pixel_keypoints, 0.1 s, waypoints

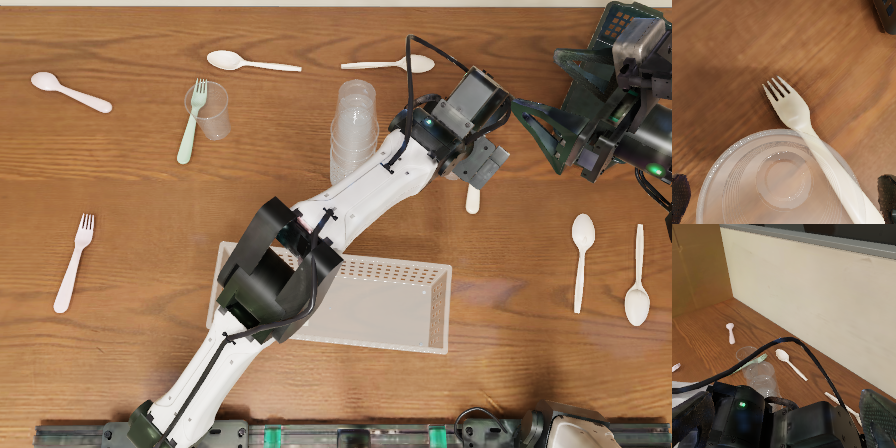R 200 -135 564, -76 -53 37, 64 -72 28, 72. L 201 -127 908, 39 -15 91, 72 66 -21, 90. Camera 904, 1 -33 -94

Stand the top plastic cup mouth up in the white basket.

R826381501681336502730249500 L615367465661403468602332470
